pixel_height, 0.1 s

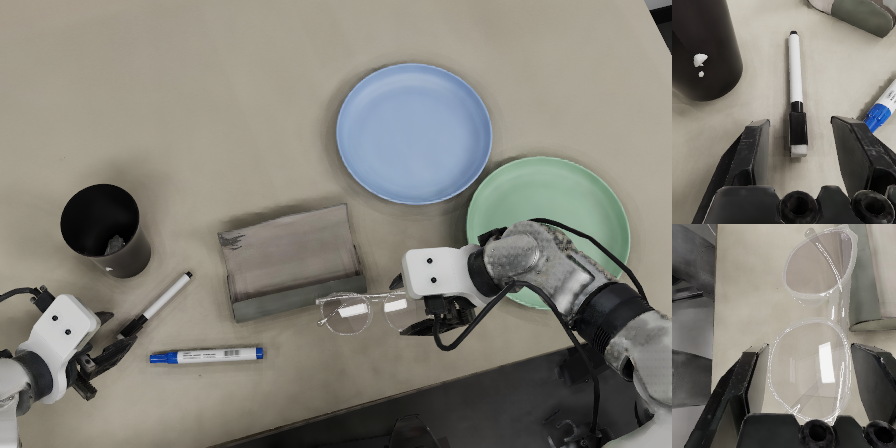R 76 886 229, -69 71 -13, -18 0 98, 47. L -240 901 210, 53 65 55, 72 -1 -69, 35. Camera 942, 0 94 35, 100 0 0

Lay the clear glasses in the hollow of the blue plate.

R405296068502524503493 L121329035500499500499
